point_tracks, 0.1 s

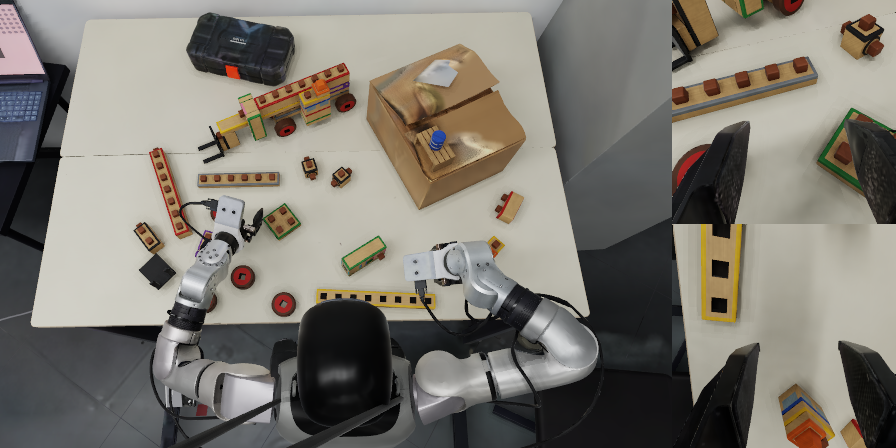R 198 84 942, -14 16 98, -13 -98 14, 45. L -189 -33 1019, 26 -63 73, 96 28 -10, 54. Camera 1034, -1 -32 -95
0: (459.8, 261.0, 0.825)
1: (438.3, 282.6, 0.937)
2: (433.1, 249.8, 0.947)
10: (223.6, 245.7, 0.932)
11: (264.0, 213.2, 1.015)
12: (232.0, 203.8, 1.023)

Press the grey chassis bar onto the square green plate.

0: (469.9, 262.8, 0.824)
1: (442.2, 283.7, 0.935)
2: (437.8, 250.1, 0.944)
10: (223.6, 239.8, 0.945)
11: (259.3, 205.5, 1.031)
12: (225.9, 199.5, 1.037)
